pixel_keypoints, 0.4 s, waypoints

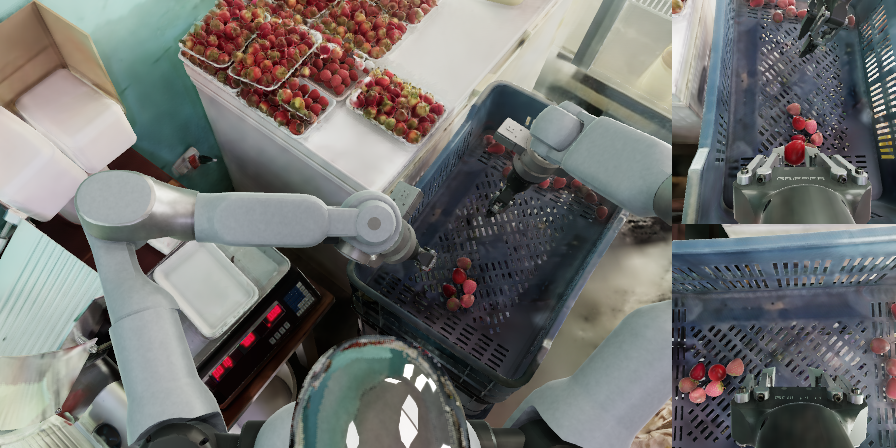R 340 -35 1175, -11 39 92, 63 -69 36, 44. L 177 70 1064, 44 24 86, 75 43 -50, 26. Camera 1277, -2 -44 -90

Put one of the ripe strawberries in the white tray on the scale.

R652499486623544491652526481 L505512464545542462530527463
